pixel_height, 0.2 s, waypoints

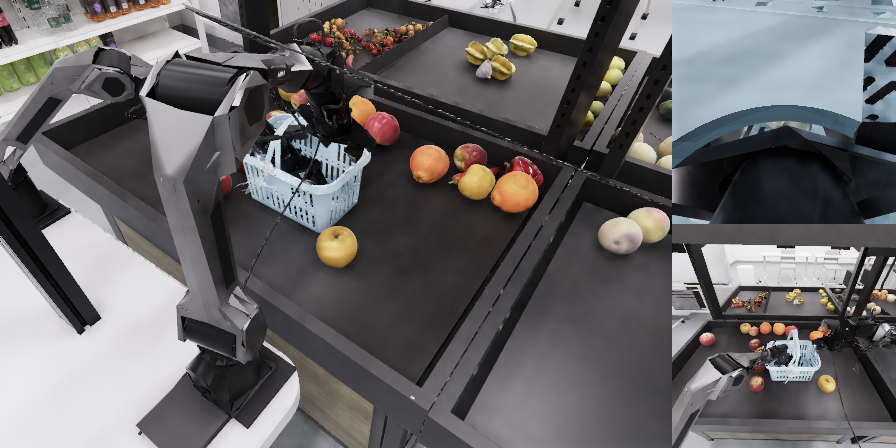R 9 469 674, 18 90 39, -80 -10 59, 62. L -67 658 805, 51 85 13, -74 36 57, 79. Camera 700, 0 70 71, 100 0 0

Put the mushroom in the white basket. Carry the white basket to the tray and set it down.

R342148231500500500501 L311178049502501498502
